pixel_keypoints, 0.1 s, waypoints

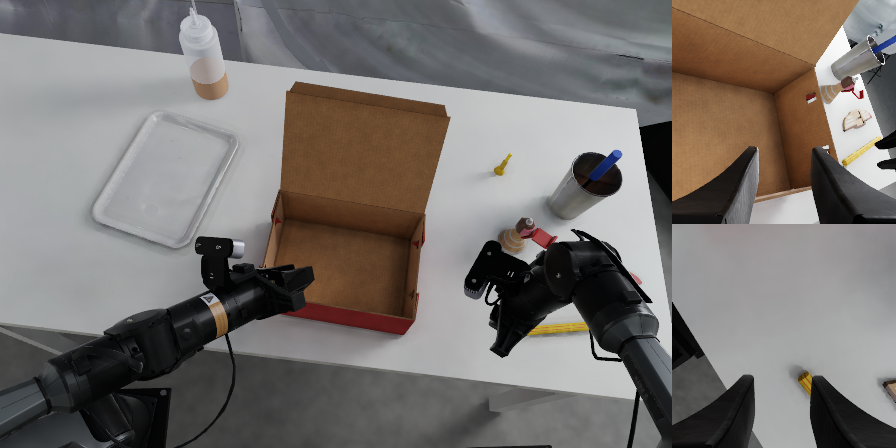R 249 134 761, -9 39 92, 54 -75 38, 31. L -55 70 706, 68 -27 68, 72 2 -70, 31. Camera 851, 5 -41 -91

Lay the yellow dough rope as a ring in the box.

R715608521672664516679615520 L390620497481574463461571480
